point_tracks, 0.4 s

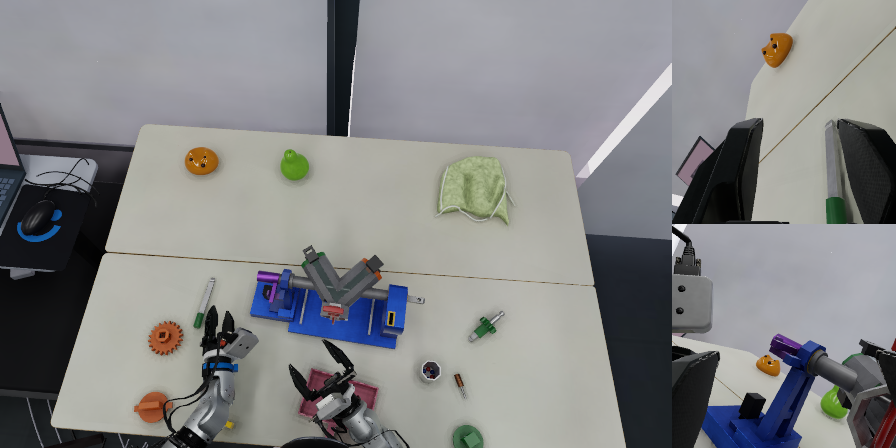R -52 256 949, -62 -79 0, 78 -61 -17, 81. L -245 189 1044, -11 -81 57, 55 43 72, 37. Camera 1109, 0 -47 -88
0: (347.5, 405.5, 0.950)
1: (289.3, 371.2, 0.958)
2: (329.4, 341.9, 0.941)
10: (219.2, 368.3, 0.976)
11: (230.2, 316.8, 1.065)
12: (210.9, 308.6, 1.024)

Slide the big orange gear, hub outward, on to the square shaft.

0: (347.5, 405.5, 0.950)
1: (289.2, 371.3, 0.958)
2: (329.7, 341.7, 0.941)
10: (178.6, 375.0, 0.950)
11: (201.2, 332.9, 1.060)
12: (169.1, 326.8, 1.037)
